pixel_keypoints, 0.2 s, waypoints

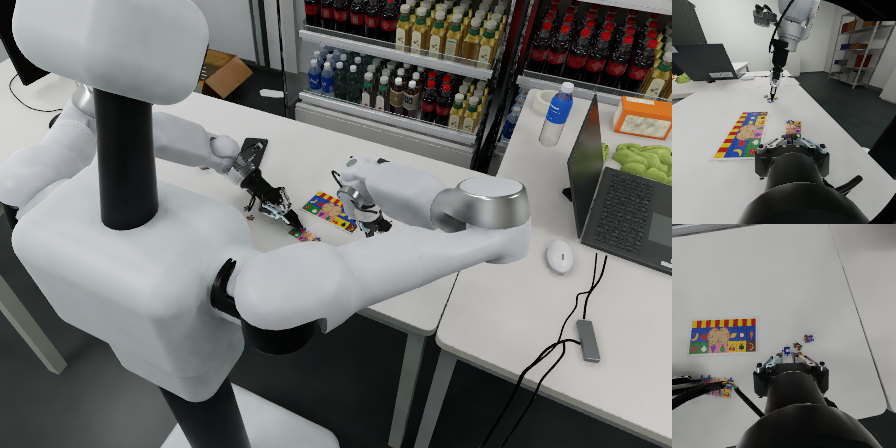R 103 48 1296, 15 52 84, 81 42 -40, 22. L -98 8 1353, 71 71 0, -58 58 -57, 8. Camera 978, 0 -70 -71

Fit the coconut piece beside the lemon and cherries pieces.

R536492502531524503548535501 L432457500461508502466501498
